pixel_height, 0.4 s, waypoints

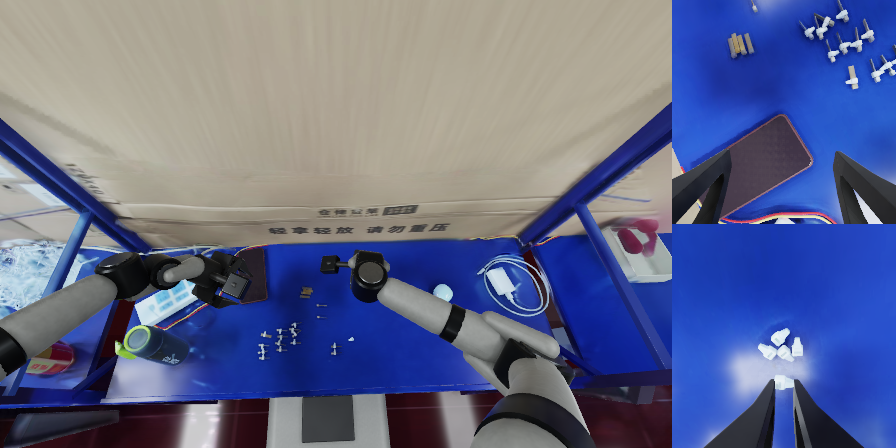R 81 766 272, 0 100 0, 14 0 99, 11. L -213 675 224, 47 88 -2, -38 18 -91, 65. Camera 800, 1 86 51, 100 -1 0

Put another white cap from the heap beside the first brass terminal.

R363280044499501500495 L241288125500500500501
